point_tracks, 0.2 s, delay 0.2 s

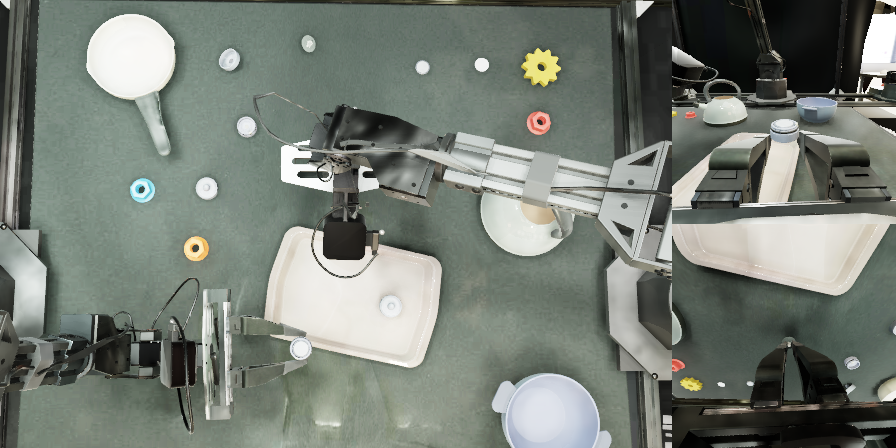R 15 -64 824, 2 12 99, -100 -1 2, 3. L -46 147 748, 100 -1 -5, 0 99 -11, 24. Camera 856, 3 -11 -99
0: (347.9, 153.9, 0.705)
1: (356.5, 175.1, 0.823)
2: (338.7, 175.0, 0.824)
10: (197.9, 347.4, 0.754)
11: (297.2, 366.3, 0.746)
12: (297.3, 328.5, 0.751)

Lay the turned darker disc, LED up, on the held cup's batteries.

0: (333.9, 205.9, 0.644)
1: (340.4, 219.4, 0.764)
2: (324.0, 219.4, 0.763)
10: (198.0, 347.8, 0.754)
11: (297.4, 362.5, 0.746)
12: (297.4, 332.5, 0.750)
